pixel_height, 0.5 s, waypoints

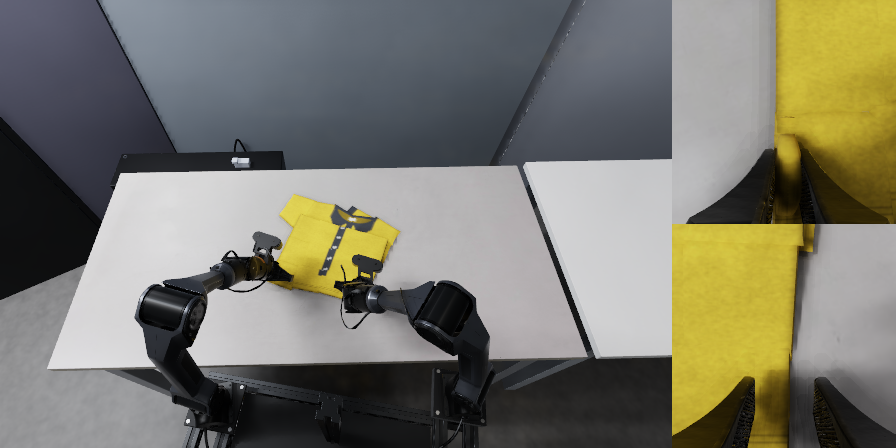R 83 985 412, 18 87 46, 94 -2 -33, 34. L -187 988 482, 18 87 45, 94 -1 -35, 12. Camera 1013, 0 84 54, 100 1 0

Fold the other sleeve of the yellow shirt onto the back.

R367292010499501501499 L274268025500500500488
